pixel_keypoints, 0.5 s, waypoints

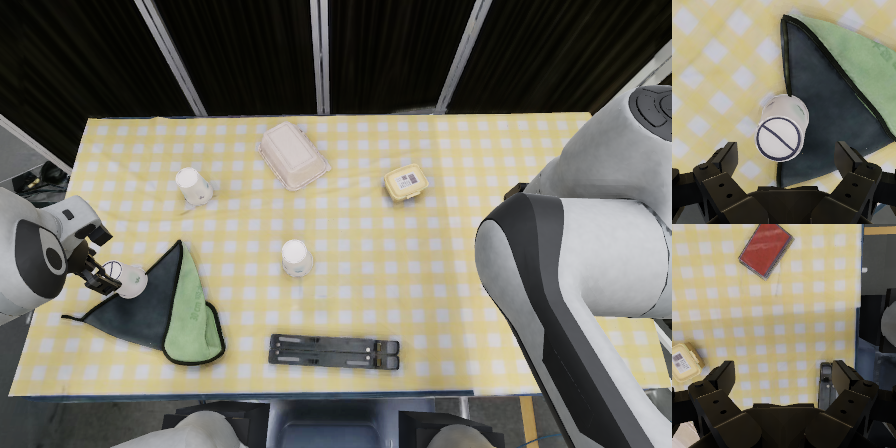R 257 43 589, 2 38 93, -5 92 -38, 85. L -464 92 779, 1 36 93, 71 65 -26, 85. Camera 879, 0 -37 -93

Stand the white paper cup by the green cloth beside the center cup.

L247551575292594570270556559
